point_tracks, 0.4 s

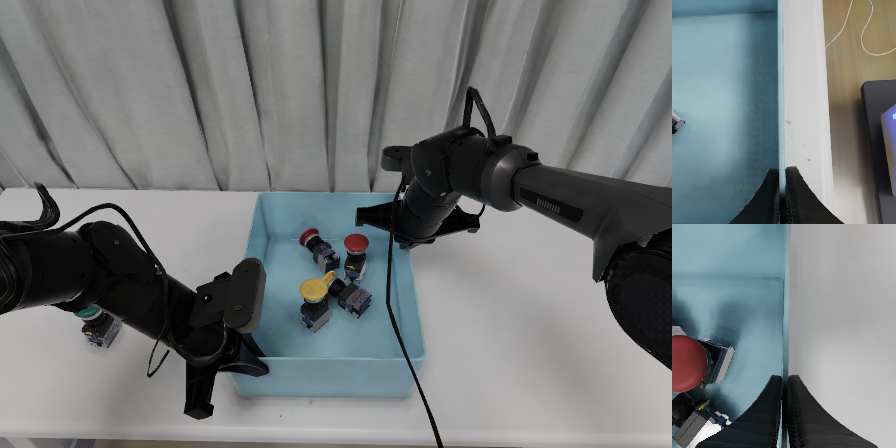R 103 23 667, -6 41 91, 100 6 4, 3. L -90 162 526, 55 58 59, 1 71 -71, 3. Camera 556, 1 -75 -66
0: (426.8, 202.2, 0.558)
1: (398.7, 239.0, 0.667)
2: (414.5, 239.9, 0.668)
10: (178.2, 316.1, 0.455)
11: (256.2, 374.2, 0.518)
12: (258.5, 355.6, 0.534)

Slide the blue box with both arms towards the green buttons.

0: (423.2, 202.6, 0.562)
1: (397.0, 237.8, 0.672)
2: (410.5, 238.4, 0.673)
10: (180.0, 319.4, 0.459)
11: (258.5, 376.5, 0.521)
12: (260.6, 360.5, 0.535)
